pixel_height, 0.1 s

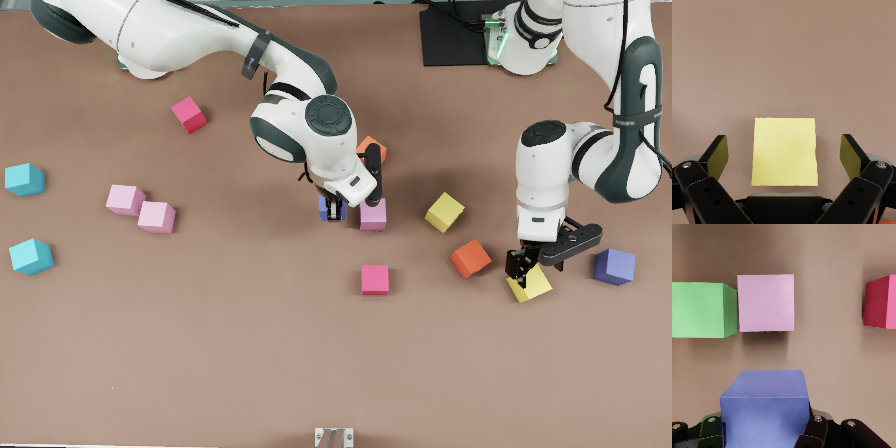R -30 905 363, 0 100 0, 1 0 -100, 53. L 410 936 199, 23 81 -54, -92 0 -40, 88. Camera 1027, -3 94 33, 100 3 0

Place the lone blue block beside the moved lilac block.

R335205120500501500460 L540278092500500500500
